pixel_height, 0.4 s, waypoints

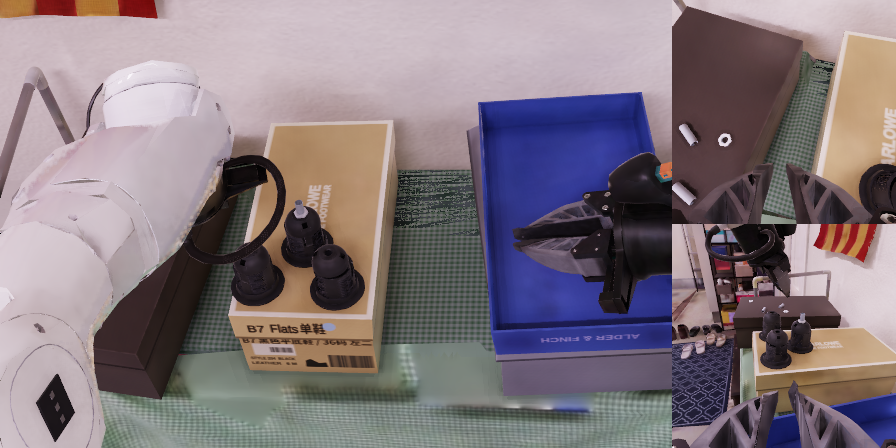R 65 744 551, -90 34 27, 29 1 96, 15. L -247 773 654, -13 87 47, 99 6 16, 16. Camera 957, -11 78 62, 99 14 0

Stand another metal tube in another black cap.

R529246213500500500501 L149224160509444499499
